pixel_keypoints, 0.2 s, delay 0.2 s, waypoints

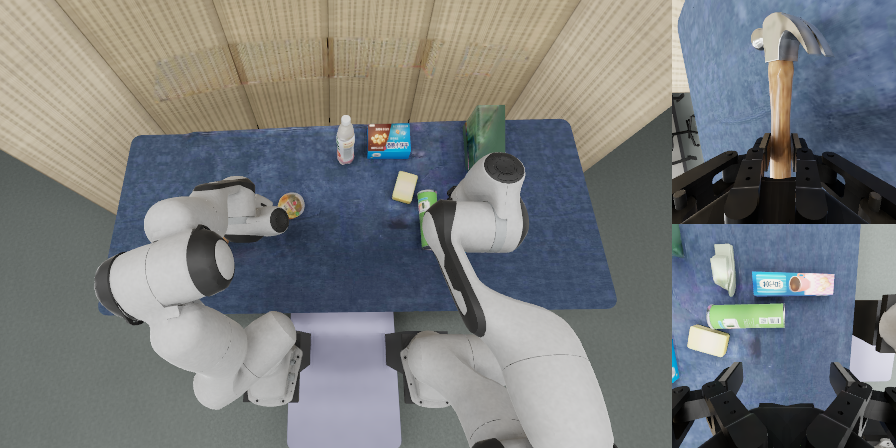R 302 -1 919, 2 30 95, -2 95 -30, 85. L -361 1 1208, -63 3 78, 72 41 57, 20. Camera 1200, -1 -32 -95

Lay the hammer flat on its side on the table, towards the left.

L414500520403504514398500524
